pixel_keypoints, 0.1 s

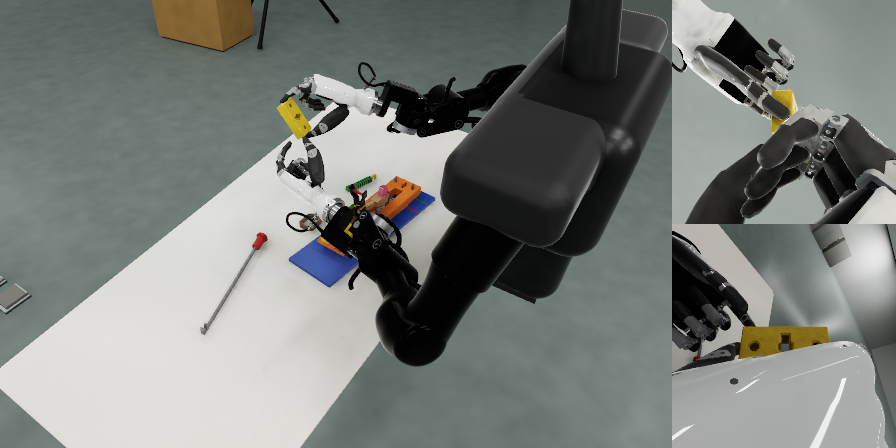R -85 -213 1080, -76 62 -22, -53 -77 -35, 74, tips -35 95 226, -26 185 201, -40 120 158, -60 125 150, -80 130 142. L -77 -166 1066, -20 -98 1, -84 17 51, 31, tips 36 122 223, 31 169 207, 41 123 159, 61 128 151, 82 134 144. Camera 841, 0 -76 -65

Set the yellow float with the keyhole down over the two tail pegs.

R503295500465358493452329507t500500500l500500500 L472468498450387500473376497
